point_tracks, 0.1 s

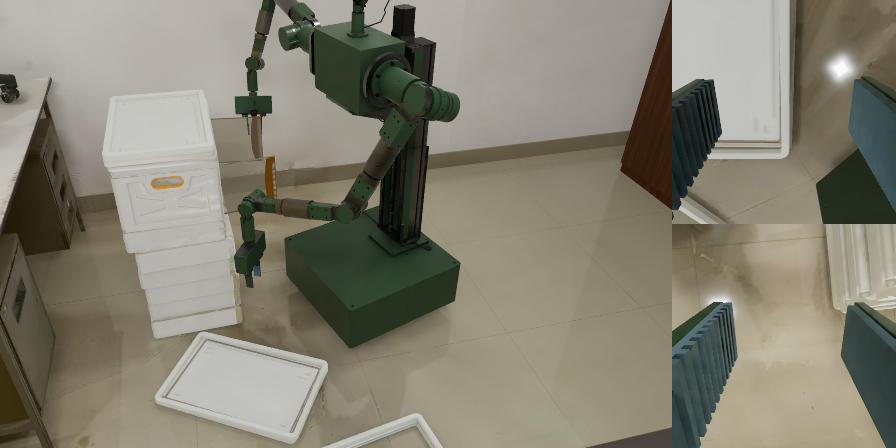R -347 -394 2526, 2 97 24, -99 5 -14, 45. L -282 187 2025, 1 83 56, 29 -54 79, 55. Base. Head -9 49. Camera 1666, 0 -83 -56
0: (253.4, 103.2, 2.497)
1: (262.5, 131.6, 2.531)
2: (247.2, 132.1, 2.521)
10: (250.4, 250.5, 1.957)
11: (257.9, 271.9, 2.055)
12: (249.1, 285.4, 1.995)
base: (0.000, 0.000, 0.000)
head: (-0.149, 0.852)

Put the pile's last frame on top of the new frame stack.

0: (253.7, 106.3, 2.505)
1: (262.5, 134.6, 2.539)
2: (247.6, 135.1, 2.530)
10: (250.6, 253.9, 1.965)
11: (258.0, 275.0, 2.062)
12: (249.3, 288.5, 2.003)
